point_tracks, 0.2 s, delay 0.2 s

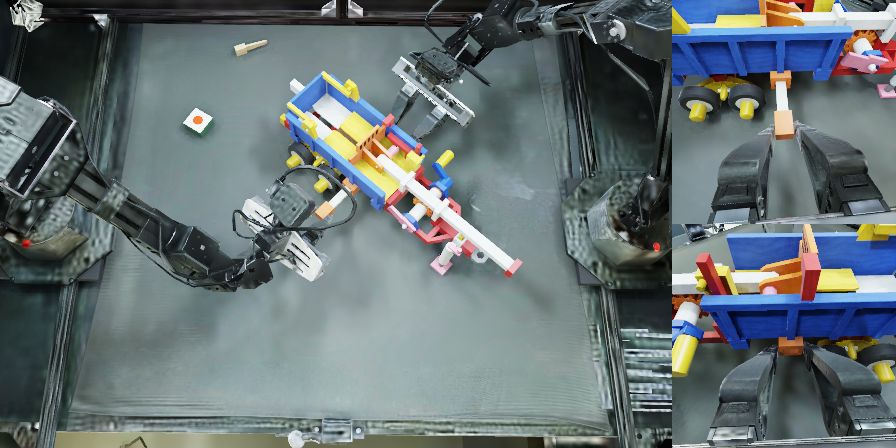R 102 -141 1041, -62 77 16, -73 -64 23, 24. L -25 -13 996, 59 -40 70, 73 63 -26, 18. Camera 993, 0 -35 -93
0: (444.7, 80.2, 1.022)
1: (407.6, 146.7, 1.036)
2: (387.7, 130.7, 1.046)
10: (269.3, 248.3, 0.912)
11: (328.7, 223.4, 0.991)
12: (311.4, 208.4, 1.000)

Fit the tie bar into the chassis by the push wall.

0: (444.7, 80.1, 1.022)
1: (402.2, 142.4, 1.038)
2: (393.0, 135.0, 1.043)
10: (276.5, 242.1, 0.916)
11: (331.1, 214.1, 0.997)
12: (321.9, 206.2, 1.002)
